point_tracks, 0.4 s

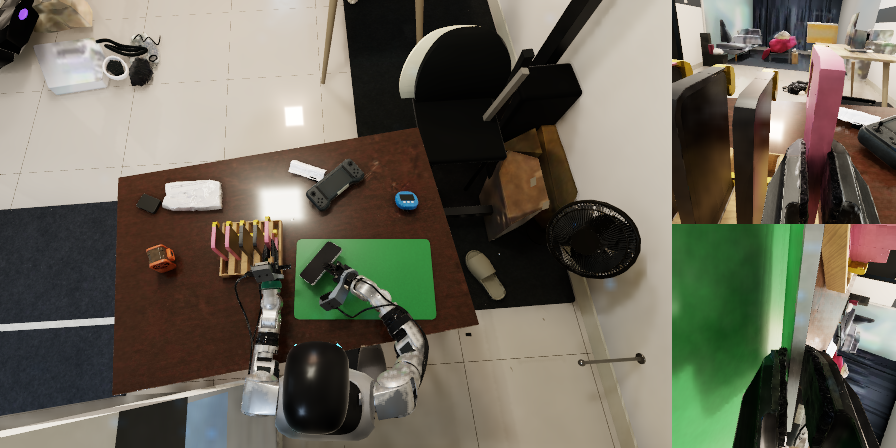R -25 131 1122, -65 -31 69, -43 -60 -67, 8. L -195 59 1077, -7 -97 23, 100 -7 1, 10. Camera 1151, -1 -35 -94
0: (354.3, 282.7, 1.039)
1: (329.7, 268.6, 1.131)
2: (325.8, 263.9, 1.113)
10: (271.5, 284.7, 1.050)
11: (275.4, 243.5, 1.078)
12: (265.2, 244.2, 1.077)

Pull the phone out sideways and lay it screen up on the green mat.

0: (354.1, 283.8, 1.047)
1: (330.8, 271.1, 1.145)
2: (324.9, 264.2, 1.117)
10: (272.5, 285.8, 1.071)
11: (274.8, 245.5, 1.098)
12: (268.1, 246.0, 1.098)
